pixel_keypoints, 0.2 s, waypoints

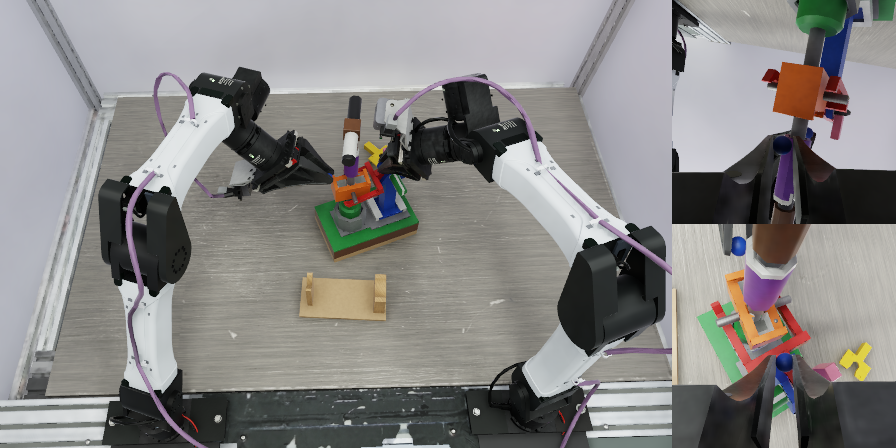R 81 -104 918, -83 5 56, 15 -94 30, 13. L -22 -80 922, 68 51 52, 8 -76 64, 13. Camera 959, -1 -51 -86

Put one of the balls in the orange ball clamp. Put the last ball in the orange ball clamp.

R607400500541421501542405496 L435369499488425495486437505
